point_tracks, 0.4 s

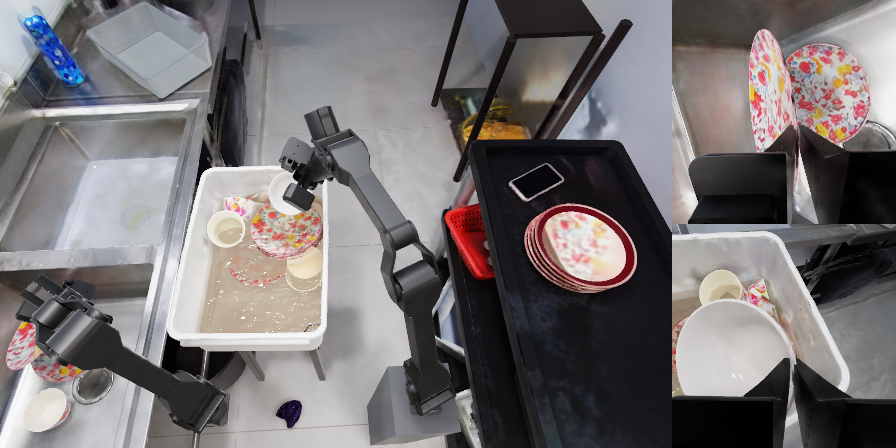R -88 -116 901, -51 6 86, 39 -88 28, 1. L -687 245 957, -64 29 71, 75 43 51, 1. Camera 920, -1 -52 -85
0: (323.3, 165.7, 0.798)
1: (297.2, 178.9, 0.898)
2: (300.8, 171.5, 0.904)
10: (69.8, 315.9, 0.872)
11: (67.5, 322.6, 0.962)
12: (58.0, 320.1, 0.951)

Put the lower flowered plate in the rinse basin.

0: (324.5, 165.4, 0.799)
1: (298.5, 178.3, 0.899)
2: (302.0, 171.3, 0.905)
10: (78.4, 336.6, 0.923)
11: (80.1, 337.3, 1.022)
12: (72.4, 334.3, 1.014)
